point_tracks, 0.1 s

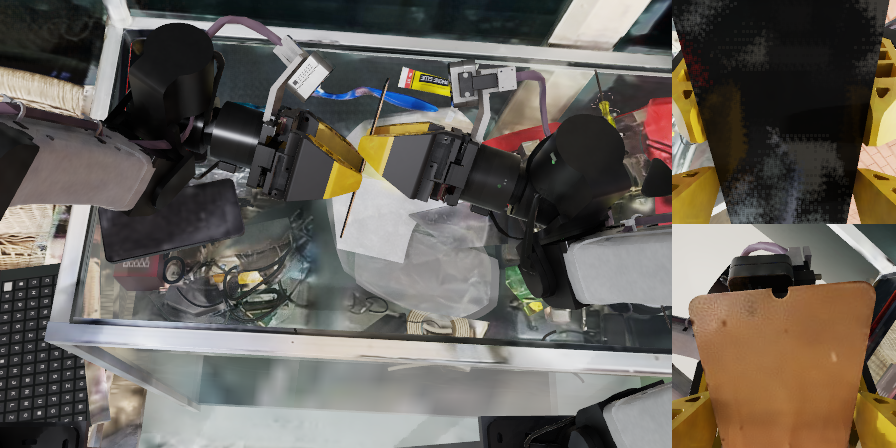R 38 -78 608, -95 -31 4, 12 -24 96, 67. L 14 -52 617, 96 30 1, -8 30 -95, 67. Camera 707, 7 -34 -94
0: (497.0, 180.2, 0.602)
1: (372.5, 147.7, 0.566)
2: (378.3, 136.6, 0.649)
10: (232.0, 133.0, 0.615)
11: (348.2, 180.5, 0.575)
12: (353.4, 160.7, 0.658)

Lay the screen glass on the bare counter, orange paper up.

0: (495.8, 181.3, 0.608)
1: (372.3, 149.6, 0.574)
2: (377.5, 140.2, 0.653)
10: (227.7, 128.0, 0.606)
11: (344.1, 180.5, 0.554)
12: (352.1, 152.7, 0.662)
